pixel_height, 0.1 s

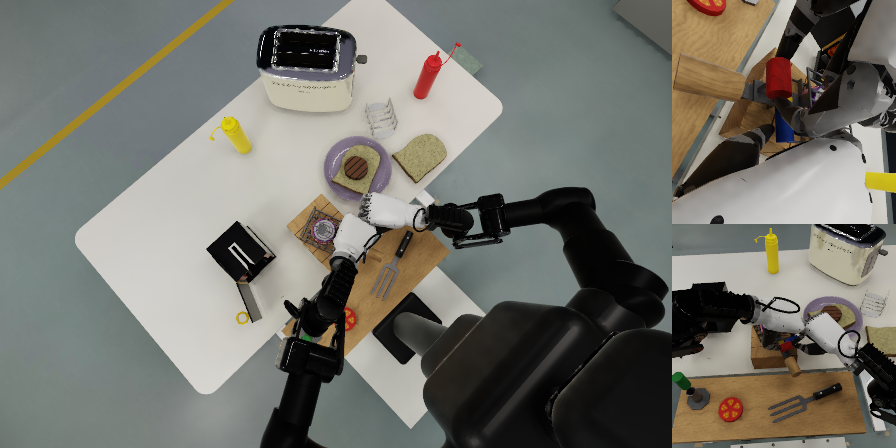R 46 855 138, -73 57 -37, -68 -64 35, 18, tips -21 119 184, -23 162 203, -34 117 152, -55 123 145, -76 129 139. L 56 825 96, 16 98 -8, 45 0 89, 31, tips 20 130 171, 22 197 183, 30 145 130, 52 150 125, 74 154 119. Camera 953, 0 98 18, 100 0 0

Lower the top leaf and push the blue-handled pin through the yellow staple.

R355230098500500499508t500500500 L360245128500500500508l500500500
